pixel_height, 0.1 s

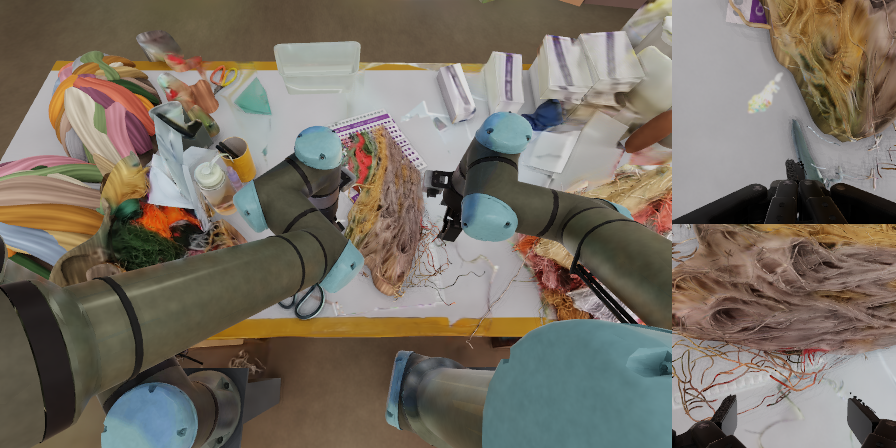R 265 682 329, 0 100 0, 22 0 98, 87. L -32 702 317, -1 100 -1, 70 0 -71, 0. Camera 813, 0 91 42, 100 0 0

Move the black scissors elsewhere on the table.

R445230150500508501501 L310256109500483500501
